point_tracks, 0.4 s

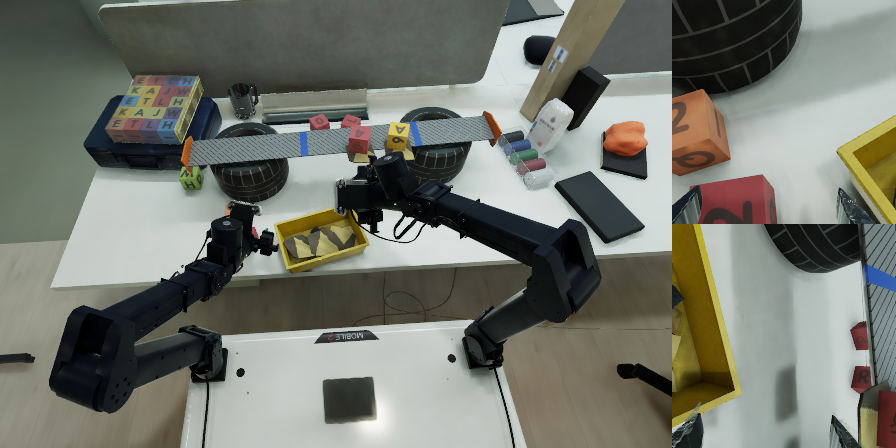R 44 -72 869, -52 -12 84, -1 -99 -15, 57. L -208 13 920, 11 -38 92, 98 20 -4, 65. Camera 858, -3 -55 -84
0: (387.2, 196.0, 0.768)
1: (354.8, 209.5, 0.875)
2: (354.5, 176.6, 0.864)
10: (234.9, 251.2, 0.810)
11: (269.1, 232.8, 0.919)
12: (235.8, 225.9, 0.922)

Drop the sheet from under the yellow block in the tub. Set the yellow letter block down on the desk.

0: (391.8, 185.2, 0.761)
1: (359.0, 195.4, 0.871)
2: (369.4, 163.8, 0.865)
10: (258.1, 243.2, 0.805)
11: (288.5, 224.4, 0.914)
12: (255.9, 210.1, 0.904)
